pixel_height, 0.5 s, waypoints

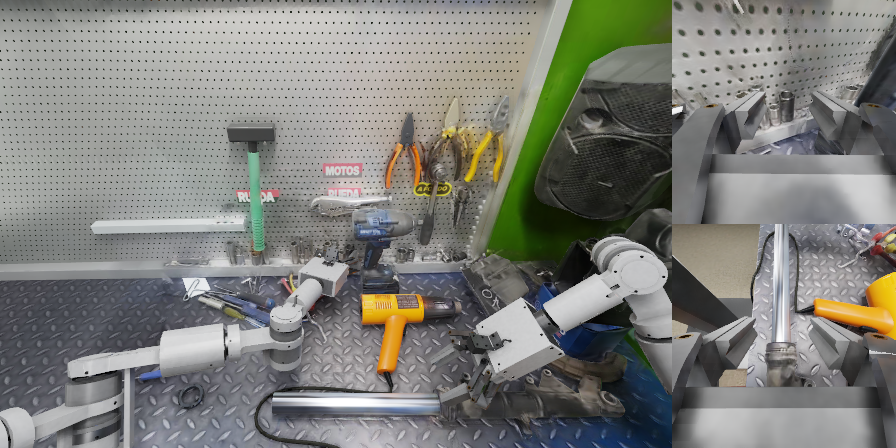R 195 570 327, -62 78 1, 0 -1 100, 60. L 22 568 694, 33 29 90, 94 1 -35, 50. Base. Camera 681, 0 56 83, 100 0 0

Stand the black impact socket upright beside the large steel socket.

R442379112499500500501 L345252108501499499484 B500500500
